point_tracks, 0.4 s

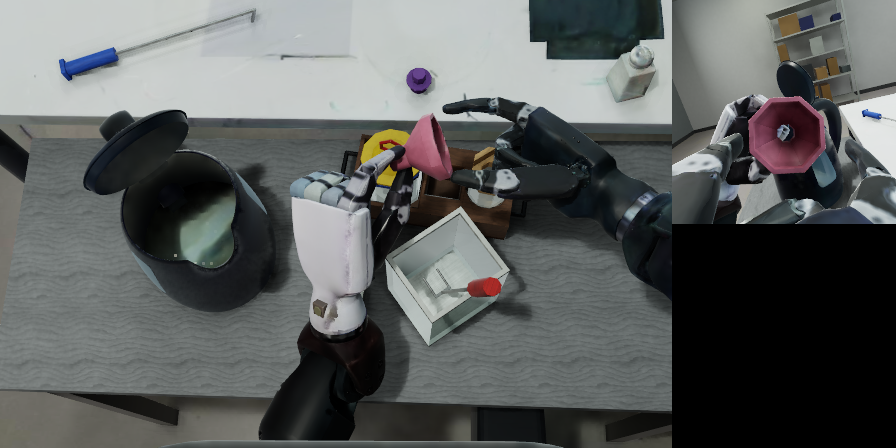R 111 -70 741, -100 2 -5, -5 -83 56, 73, tips -1 87 171, -5 175 179, -10 98 117, -31 99 119, -48 100 120. L 61 -59 751, 56 -80 22, -34 -46 -82, 19, tips -7 113 157, -7 159 166, 8 110 110, 33 113 109, 41 115 111. Camera 849, -8 -31 -95
0: (590.2, 144.2, 0.747)
1: (466.5, 187.7, 0.715)
2: (453.0, 107.7, 0.767)
3: (-0.001, 0.087, 0.171)
4: (-0.005, 0.175, 0.179)
5: (-0.010, 0.098, 0.117)
6: (-0.031, 0.099, 0.119)
7: (-0.048, 0.100, 0.120)
10: (328.4, 266.1, 0.725)
11: (396.3, 148.4, 0.735)
12: (408.1, 170.7, 0.767)
13: (-0.007, 0.113, 0.157)
14: (-0.007, 0.159, 0.166)
15: (0.008, 0.110, 0.110)
16: (0.033, 0.113, 0.109)
17: (0.041, 0.115, 0.111)

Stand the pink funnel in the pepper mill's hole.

0: (570.8, 146.8, 0.749)
1: (447.5, 193.6, 0.714)
2: (433.8, 108.7, 0.769)
3: (-0.001, 0.088, 0.170)
4: (-0.005, 0.174, 0.179)
10: (328.5, 266.2, 0.725)
11: (399.2, 154.0, 0.743)
12: (405.3, 165.5, 0.759)
